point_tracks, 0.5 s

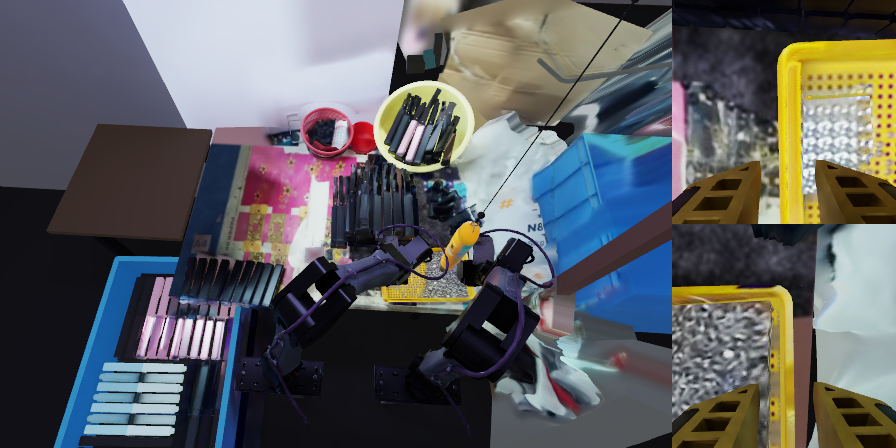R 370 124 1020, -2 -2 100, 100 -2 2, 28. L 129 133 1017, -2 14 99, 100 0 2, 29. Camera 1003, 0 -47 -88
0: (488.6, 276.1, 0.900)
1: (461.2, 269.1, 1.020)
2: (478.6, 268.8, 1.020)
10: (389.7, 271.7, 0.898)
11: (391.6, 272.2, 1.017)
12: (374.0, 272.3, 1.017)

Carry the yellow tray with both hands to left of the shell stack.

0: (487.8, 277.4, 0.903)
1: (460.3, 270.7, 1.023)
2: (477.6, 270.4, 1.024)
10: (389.3, 271.2, 0.901)
11: (391.1, 271.7, 1.020)
12: (373.8, 271.7, 1.019)
